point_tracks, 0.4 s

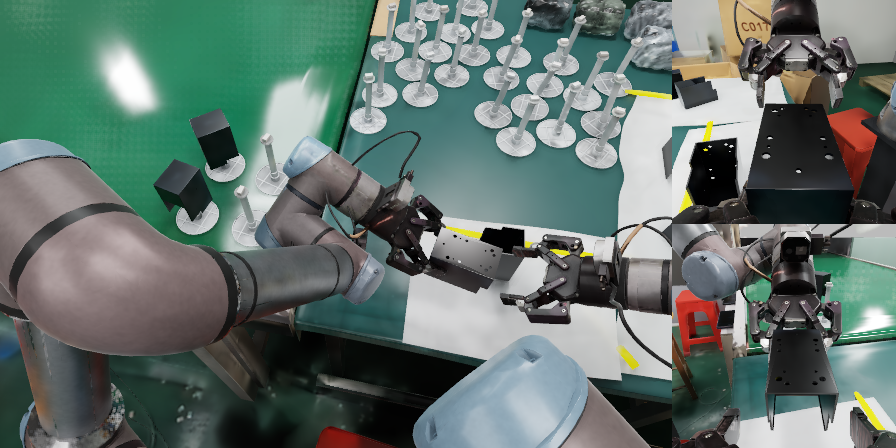R 286 84 774, -77 -1 63, 40 -79 47, 87. L 193 57 824, 81 54 24, -40 80 -45, 63. Camera 880, -4 -53 -85
0: (587.9, 280.7, 0.698)
1: (500.0, 302.1, 0.749)
2: (514.4, 248.2, 0.799)
10: (391.8, 219.6, 0.795)
11: (437.6, 276.0, 0.805)
12: (451.2, 237.0, 0.843)

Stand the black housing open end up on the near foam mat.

0: (588.0, 280.6, 0.698)
1: (500.1, 302.1, 0.748)
2: (514.5, 248.1, 0.799)
10: (394.0, 224.2, 0.794)
11: (443.5, 271.5, 0.810)
12: (450.6, 251.4, 0.831)
